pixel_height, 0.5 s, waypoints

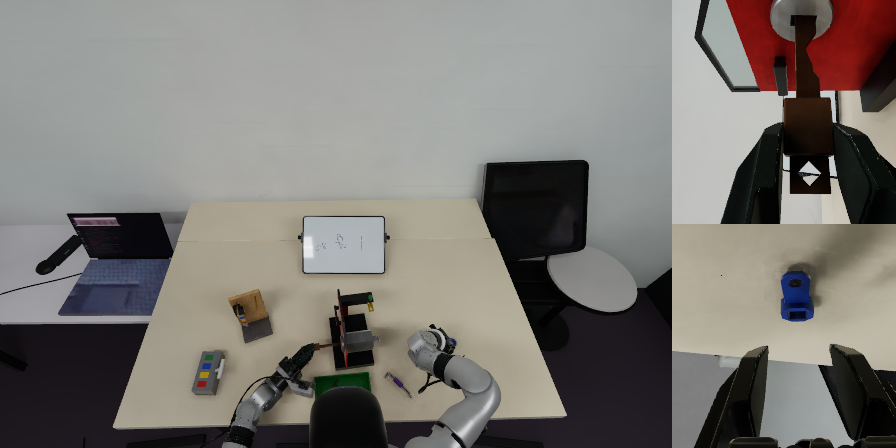R 305 955 391, 60 75 29, -46 3 89, 38. L -84 912 356, 69 -3 73, 0 100 4, 26. Camera 1009, -1 75 67, 100 2 0

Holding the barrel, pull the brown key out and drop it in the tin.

R447341054500500500501 L316347098500499500474
